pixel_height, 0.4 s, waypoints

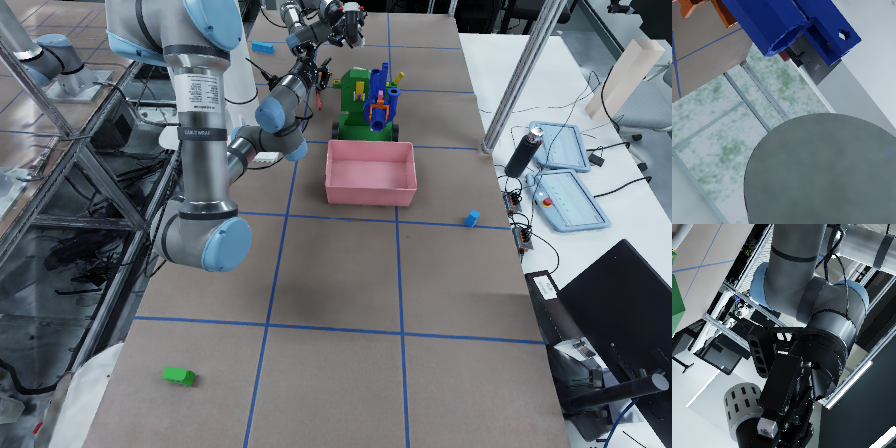R -40 550 1002, 43 -5 90, -53 -82 20, 48. L 57 550 1082, 36 3 -93, 75 -61 27, 36. Camera 1012, 0 82 57, 100 0 0

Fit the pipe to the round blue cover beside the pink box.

R337048502542529495499 L355039462499500501464
